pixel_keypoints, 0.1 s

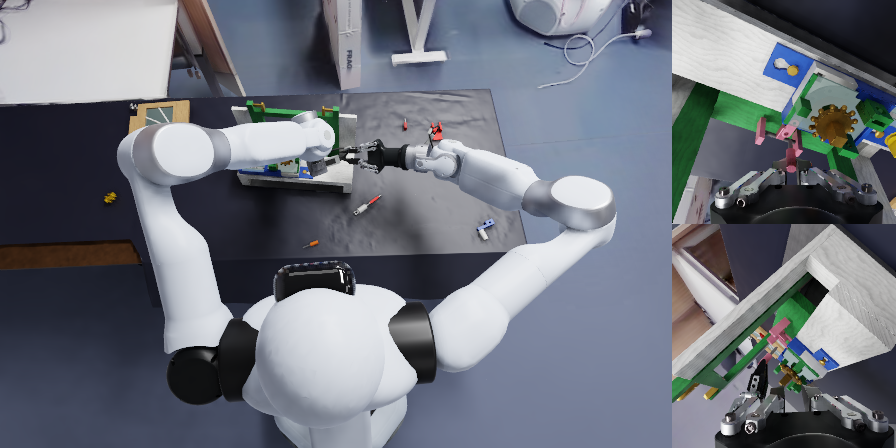R 19 -194 1129, -91 -9 39, 8 91 40, 19. L -117 -244 1166, -22 -19 96, -92 35 -15, 10. Camera 1167, -1 -34 -94

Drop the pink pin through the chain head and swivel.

R547400500506386498507410501 L467375505458378505464375504
